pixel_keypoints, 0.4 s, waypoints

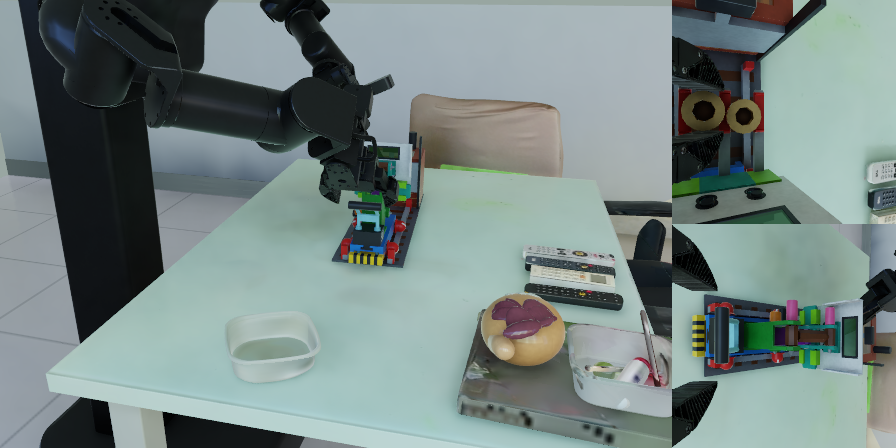R 49 -47 1168, 17 32 93, 98 8 -20, 84. L 103 -119 1475, 49 85 21, -24 36 -90, 38. Camera 556, 0 -93 -37

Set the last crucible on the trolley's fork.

R517424500498459501555465500 L519365503543433515545429491
